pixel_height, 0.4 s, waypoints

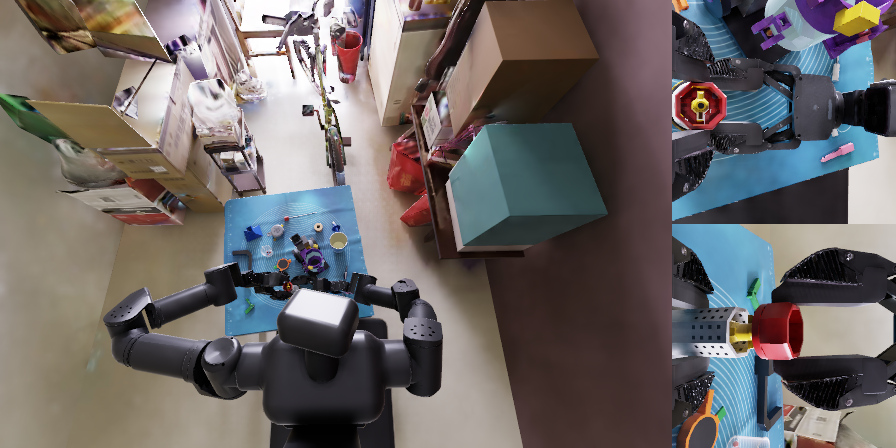R -211 1282 169, -97 26 0, 0 0 100, 40. L -214 1204 168, 51 86 1, 1 0 -100, 41. Camera 1341, -1 94 35, 100 1 0

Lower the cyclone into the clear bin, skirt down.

R291289059499500500460 L288287133499502502459
